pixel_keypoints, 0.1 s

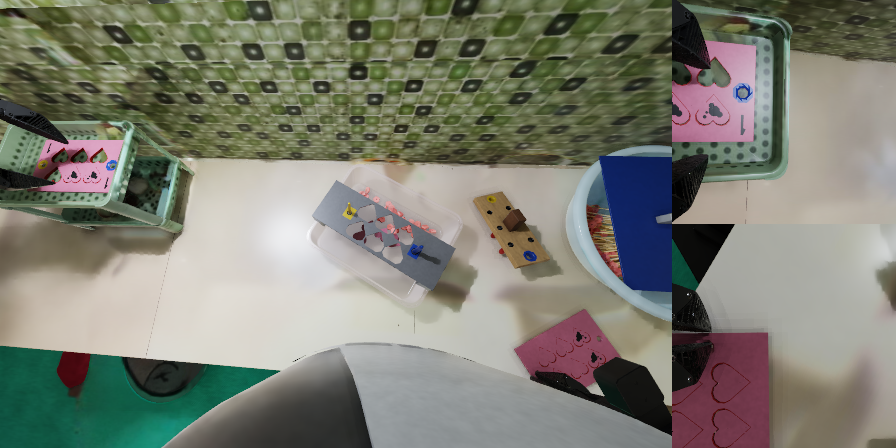R 402 308 501, -2 8 100, 89 -44 6, 8. L -491 -109 449, 42 23 88, -4 97 -24, 74. Camera 607, -6 -26 -96

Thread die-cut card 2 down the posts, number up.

R769797498699736499707729498 L122351500219444502234376499
